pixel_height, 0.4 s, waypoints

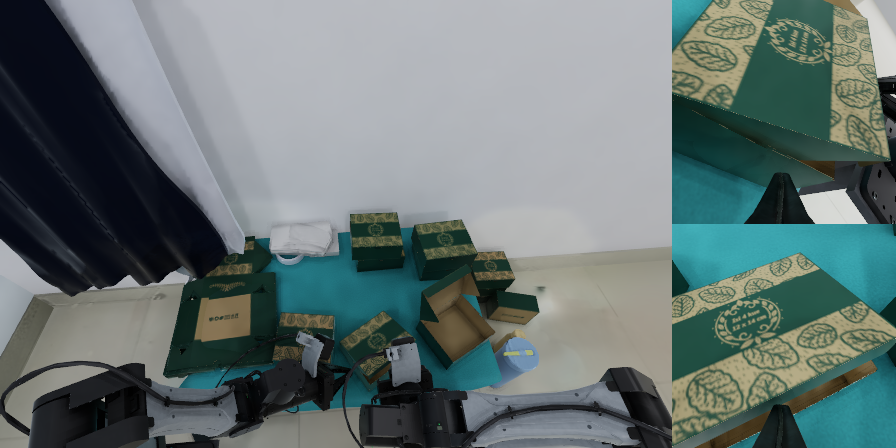R 104 728 187, -11 68 72, 98 -2 17, 0. L 3 758 182, 82 45 35, 57 -63 -52, 0. Camera 833, -2 78 62, 100 3 0

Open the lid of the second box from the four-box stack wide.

R393367108500500500500 L346363088506479492500
